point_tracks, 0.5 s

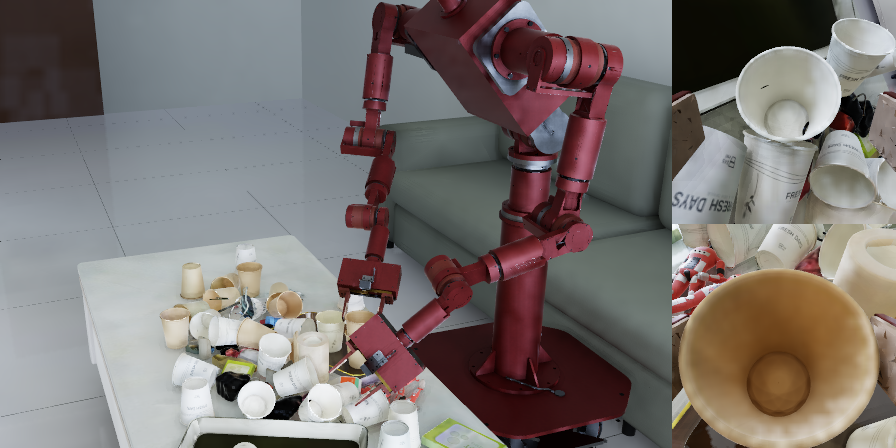R 58 216 1845, -21 81 -54, -97 -12 21, 72. L 24 318 1580, -75 64 16, -63 -76 14, 74. Camera 955, 0 -94 -34
0: (370.9, 273.2, 1.910)
1: (380.5, 319.8, 1.835)
2: (341.9, 314.2, 1.854)
10: (393.7, 346.7, 1.560)
11: (333.1, 365.6, 1.586)
12: (362.8, 402.8, 1.574)

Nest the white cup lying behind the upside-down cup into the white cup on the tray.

0: (370.9, 273.4, 1.910)
1: (381.0, 320.1, 1.835)
2: (341.4, 314.3, 1.855)
10: (393.7, 346.7, 1.560)
11: (333.0, 365.5, 1.586)
12: (362.9, 402.9, 1.573)
